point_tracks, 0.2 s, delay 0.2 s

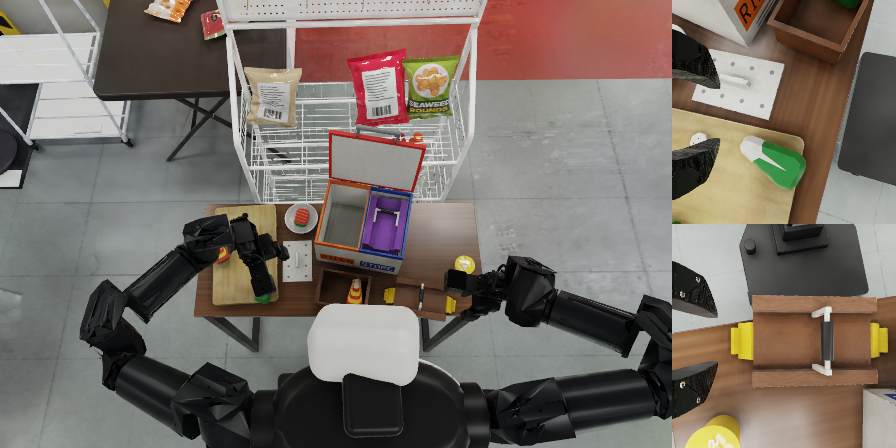R 350 221 1290, -16 34 93, 16 -92 37, 47. L -172 105 1303, 15 30 94, -95 31 5, 54. Camera 1347, -1 -38 -93
0: (482.7, 295.7, 1.179)
1: (462.5, 316.6, 1.278)
2: (464.0, 292.7, 1.302)
10: (261.2, 251.5, 1.190)
11: (261.6, 266.0, 1.305)
12: (286.7, 257.9, 1.301)

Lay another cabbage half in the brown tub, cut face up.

0: (482.8, 295.8, 1.179)
1: (462.5, 316.8, 1.278)
2: (464.0, 292.7, 1.302)
10: (243.3, 244.8, 1.196)
11: (243.5, 261.5, 1.309)
12: (268.6, 251.3, 1.310)
